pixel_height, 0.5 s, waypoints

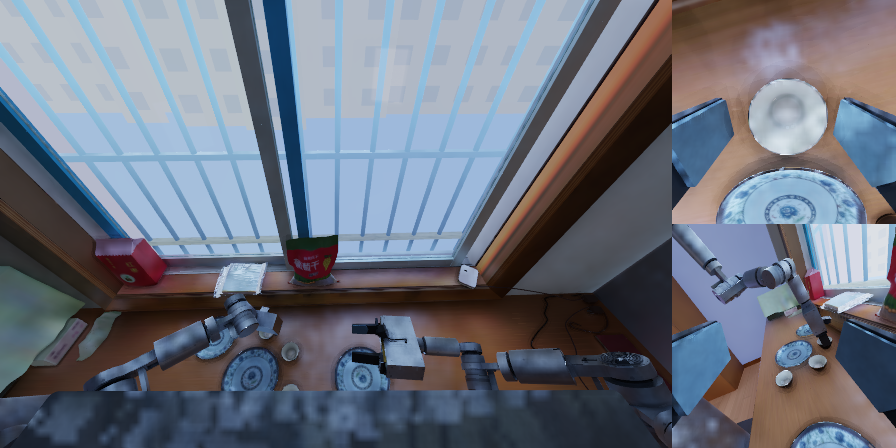R 58 625 230, -100 4 7, 8 37 93, 78. L -250 833 352, 4 98 18, 98 0 -20, 76. Base. Camera 880, 0 68 74, 100 -1 0

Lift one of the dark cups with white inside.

R357342256500500500498 L267330032499500500501 B500500500
